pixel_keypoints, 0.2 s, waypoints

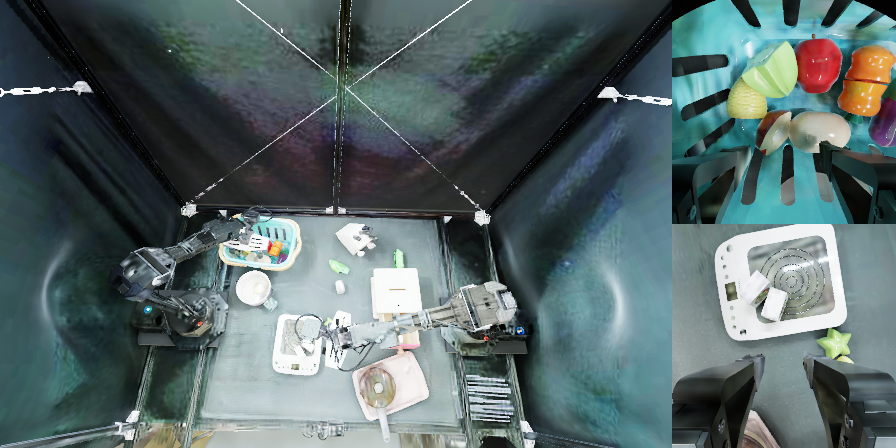R -26 357 1018, -38 36 85, 23 -85 47, 30. L -308 113 1219, -4 46 89, 99 13 -2, 56. Camera 1220, 2 -44 -90

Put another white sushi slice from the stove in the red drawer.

R495690551476695549483678544 L409526500427549500404544501
